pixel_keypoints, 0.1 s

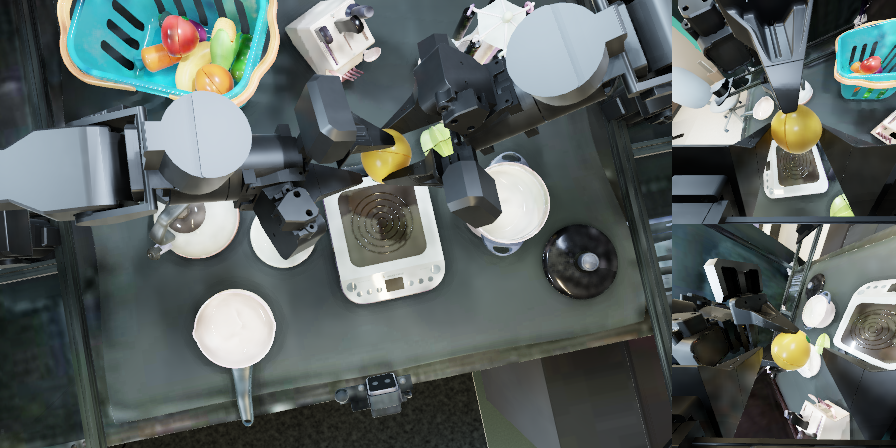R 30 -63 460, 90 -10 43, -36 40 84, 69. L 57 -69 470, -78 30 55, -7 -91 41, 46. Camera 702, 0 -7 -100

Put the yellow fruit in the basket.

R424413510561365505521437512 L662323488547388470548415509
